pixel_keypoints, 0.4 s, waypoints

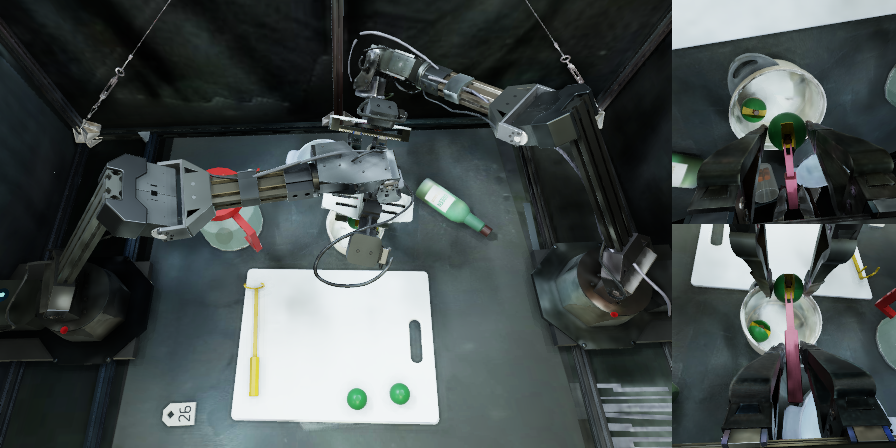R 47 -90 816, -15 97 18, -98 -12 -16, 13. L 40 -9 793, -14 33 93, -98 -16 -9, 35. Camera 811, -1 -44 -90

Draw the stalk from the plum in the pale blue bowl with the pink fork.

R534339493529434493519432496 L535454499509488500534494499
